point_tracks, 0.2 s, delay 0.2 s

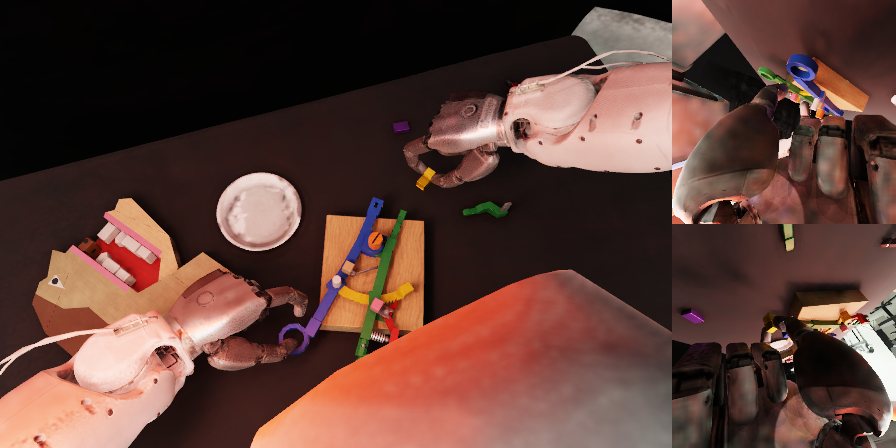R 142 -75 811, -22 48 85, 70 69 -21, 10, tips -47 -84 192, -46 -103 194, -28 -77 96, -8 -81 89, 9 -88 81. L -57 139 712, 63 30 72, 22 -95 21, 28, tips -53 74 195, -52 112 195, -29 79 95, -10 81 92, 9 87 82. Camera 801, 0 -37 -93
0: (461.6, 125.5, 0.709)
1: (421.5, 168.7, 0.814)
2: (435.9, 181.8, 0.808)
3: (-0.047, -0.084, 0.192)
4: (-0.046, -0.103, 0.194)
5: (-0.028, -0.077, 0.096)
6: (-0.008, -0.081, 0.089)
7: (0.009, -0.088, 0.081)
10: (223.6, 310.6, 0.626)
11: (297.4, 309.7, 0.717)
12: (288.9, 345.3, 0.707)
13: (-0.053, 0.074, 0.195)
14: (-0.052, 0.112, 0.195)
15: (-0.029, 0.079, 0.095)
16: (-0.010, 0.081, 0.092)
17: (0.009, 0.087, 0.082)

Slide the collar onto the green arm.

0: (441.0, 137.2, 0.706)
1: (407.7, 185.2, 0.808)
2: (419.1, 191.9, 0.805)
10: (261.2, 285.5, 0.614)
11: (311.6, 308.9, 0.713)
12: (302.7, 321.1, 0.711)
13: (-0.045, 0.090, 0.187)
14: (-0.045, 0.096, 0.188)
